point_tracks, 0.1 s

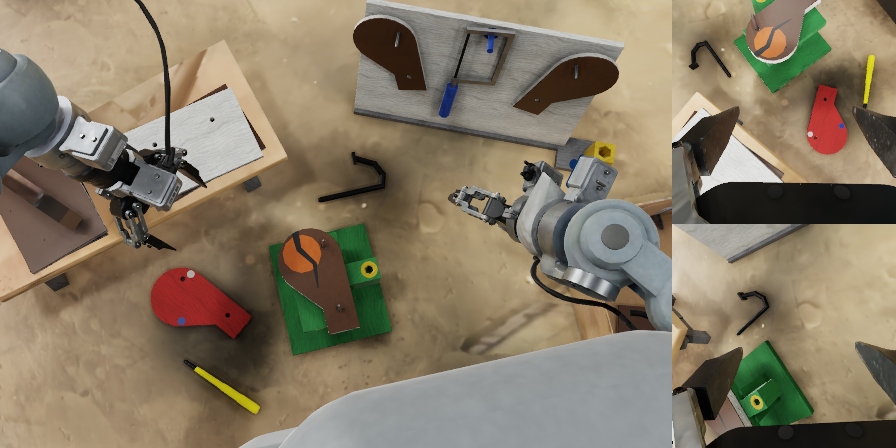R 204 -19 1023, -30 -13 94, 85 41 33, 94. L -197 -9 936, 46 39 80, -39 90 -21, 92. Camera 1191, 0 -23 -97
0: (520.7, 221.1, 0.910)
1: (444.4, 194.4, 1.004)
2: (505.2, 226.9, 1.042)
10: (126.6, 177.9, 0.840)
11: (170.7, 255.4, 0.924)
12: (207.2, 180.5, 0.948)

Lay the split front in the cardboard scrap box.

0: (469.6, 209.7, 0.907)
1: (395.8, 208.4, 1.007)
2: (465.4, 227.0, 1.036)
10: (126.5, 178.1, 0.840)
11: (170.4, 255.9, 0.924)
12: (207.2, 180.2, 0.948)
